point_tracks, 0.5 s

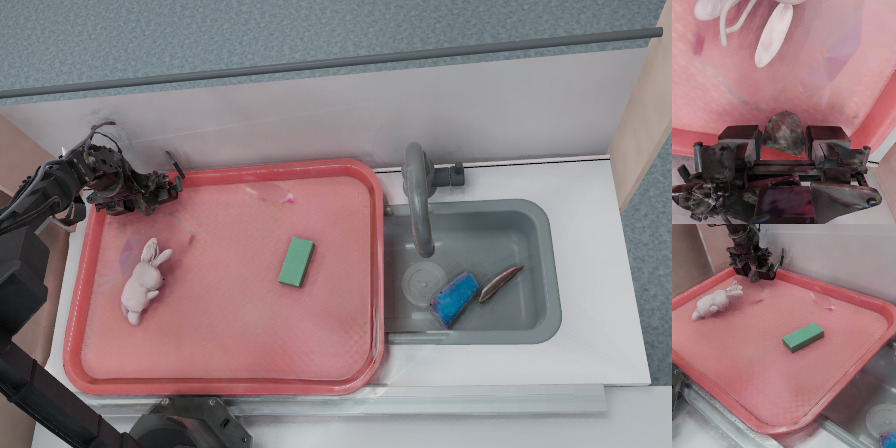R -263 -33 832, 15 18 97, -96 25 11, 34. Camera 711, -20 -38 -90
0: (96.2, 177.3, 0.716)
1: (161.9, 194.5, 0.829)
2: (125.0, 204.8, 0.835)

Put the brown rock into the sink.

0: (97.9, 171.3, 0.675)
1: (146.5, 193.0, 0.793)
2: (131.6, 195.7, 0.794)
